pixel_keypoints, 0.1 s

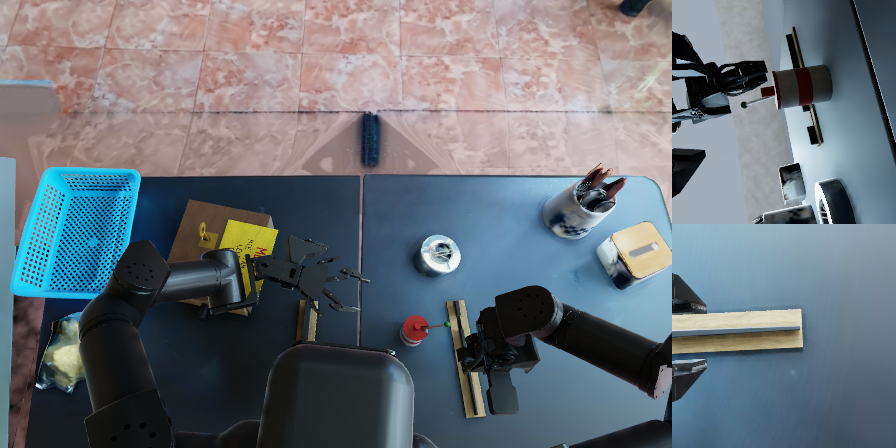R 303 313 1136, 0 52 85, -100 4 -3, 33. L 53 153 1133, 95 29 11, 26 -94 21, 57. Camera 1257, 1 -40 -92

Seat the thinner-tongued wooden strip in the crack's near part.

R652690506651715506624718505 L472582500529578500520633499
